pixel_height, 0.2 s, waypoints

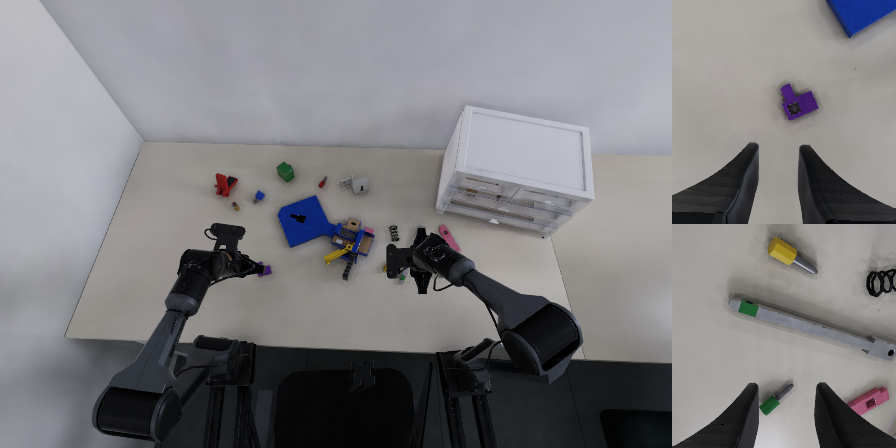R 212 880 333, 9 96 25, 5 -25 97, 30. L -252 829 316, 4 93 36, 99 2 -17, 21. Camera 992, -1 89 46, 100 1 0

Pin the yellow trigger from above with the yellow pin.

R412264104499477490503 L241263164502498498499
